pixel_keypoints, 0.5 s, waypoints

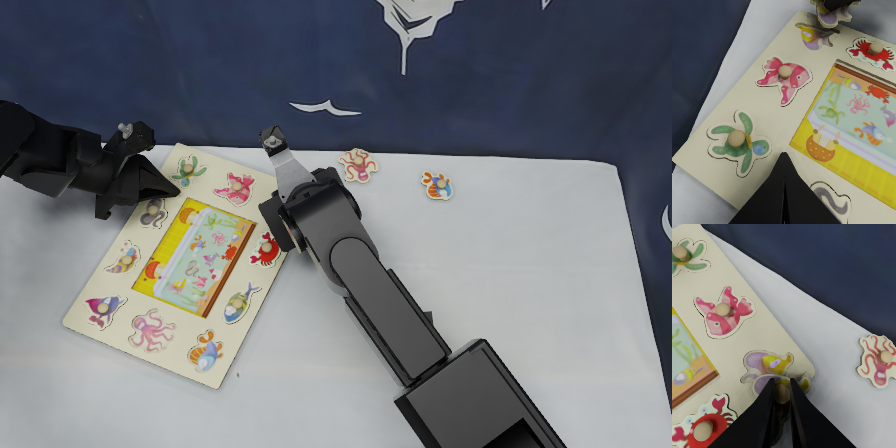R -53 -31 817, -23 -16 96, 87 -48 13, 12. L -227 -45 848, 74 22 63, 14 87 -47, 0. Camera 747, 0 -47 -88

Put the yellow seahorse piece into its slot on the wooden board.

R467479514444468513457457511 L249416500
